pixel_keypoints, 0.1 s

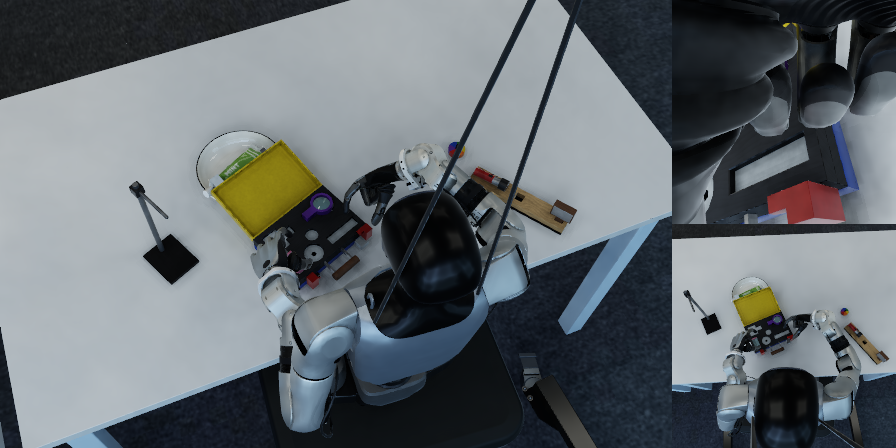R 54 -16 1422, -47 86 -18, -74 -28 61, 59, tips -36 60 134, -34 134 130, -32 75 77, -47 78 73, -57 80 60. L -69 51 1376, 62 -6 78, -56 -73 39, 55, tips 9 64 135, 7 134 131, 14 82 77, 29 84 75, 42 84 66. Camera 1305, 0 -51 -86

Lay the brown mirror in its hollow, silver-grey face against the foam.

R572405502558497511528475516t500501500l500500500 L415553502453509496476562499t500500500i500500500l500500500
